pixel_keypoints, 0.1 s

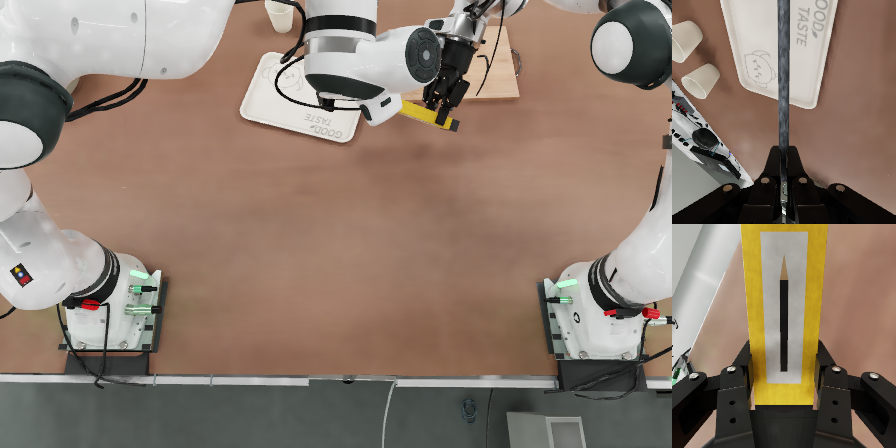R 228 -244 1066, -30 94 17, -42 -29 86, 45. L -34 -283 907, -43 -18 88, -25 97 7, 7. Camera 1028, -1 -35 -94

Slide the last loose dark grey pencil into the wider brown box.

R615267500601345516594343484 L516269494486285494489270494
